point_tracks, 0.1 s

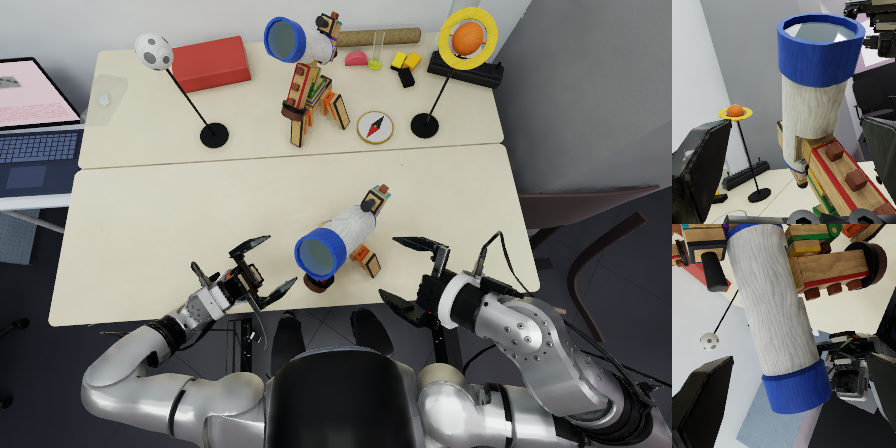R 79 61 409, -63 -27 73, -22 96 17, 75. L -92 58 464, 80 -50 -33, 54 84 4, 75. Camera 703, 0 -27 -96
0: (476.4, 309.5, 0.321)
1: (401.3, 235.3, 0.401)
2: (384.2, 298.9, 0.417)
10: (226.8, 292.2, 0.504)
11: (294.2, 285.3, 0.466)
12: (261.7, 235.4, 0.463)

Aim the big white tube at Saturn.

0: (476.3, 309.4, 0.321)
1: (401.2, 235.3, 0.401)
2: (384.1, 299.0, 0.417)
10: (225.7, 292.2, 0.504)
11: (292.8, 284.1, 0.466)
12: (259.6, 234.4, 0.464)
